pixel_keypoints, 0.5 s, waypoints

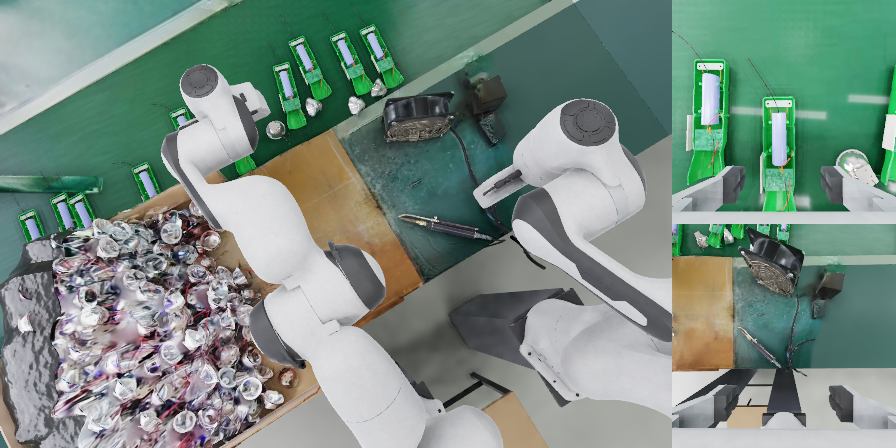R 329 -82 971, 2 17 98, 86 -50 7, 78. L -242 -213 1239, 0 15 99, 90 -42 6, 66. Camera 1248, -1 -15 -99

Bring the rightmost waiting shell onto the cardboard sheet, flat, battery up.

R705403500658454500705412500 L383346504413360504376385504
